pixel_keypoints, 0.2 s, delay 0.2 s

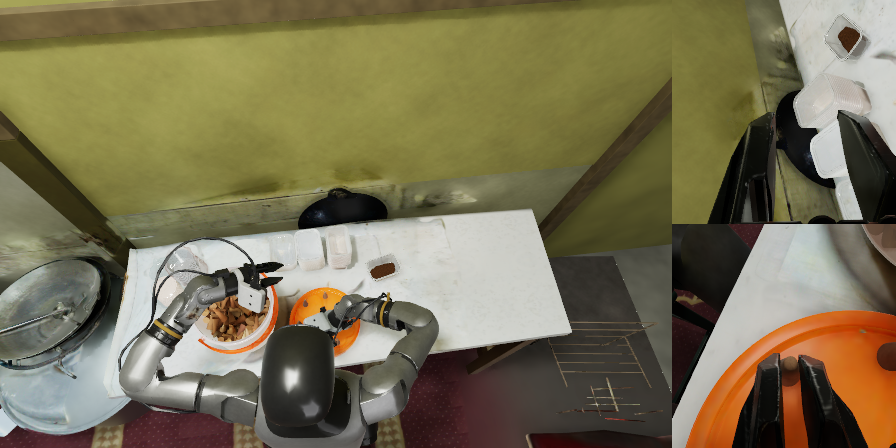R -64 319 1046, -59 66 47, -46 -75 47, 9. L -132 111 872, 82 -16 56, -11 90 42, 30. Camera 1114, 0 -52 -86

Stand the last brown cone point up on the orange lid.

R503639501481687497474662507 L392591500442587502443556498
